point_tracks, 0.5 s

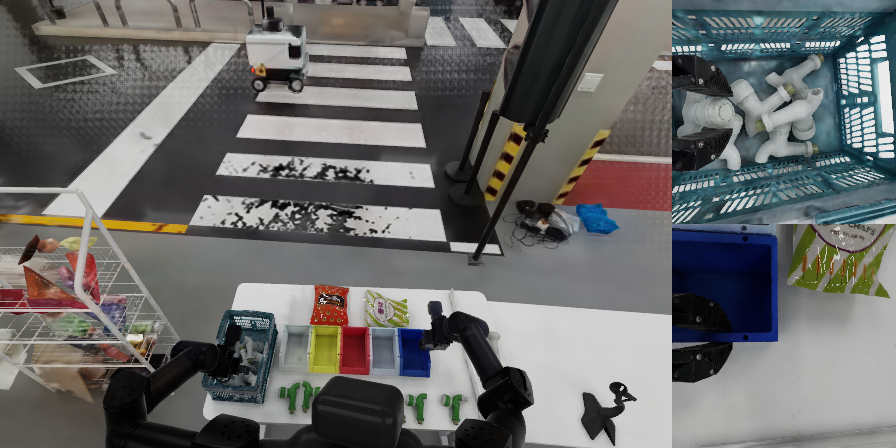R 370 504 1357, -1 56 83, 100 4 -2, 10. L -369 557 1269, 4 51 86, 98 13 -12, 39. Camera 1386, 1 -70 -72
0: (433.8, 339.2, 1.258)
1: (422.8, 347.0, 1.358)
2: (430.2, 347.4, 1.357)
10: (229.7, 365.0, 1.165)
11: (246.9, 370.9, 1.265)
12: (232.3, 368.1, 1.272)

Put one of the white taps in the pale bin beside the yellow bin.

0: (433.8, 339.1, 1.258)
1: (424.0, 347.0, 1.358)
2: (428.9, 347.3, 1.357)
10: (229.0, 354.6, 1.118)
11: (245.3, 361.3, 1.219)
12: (234.3, 358.5, 1.225)
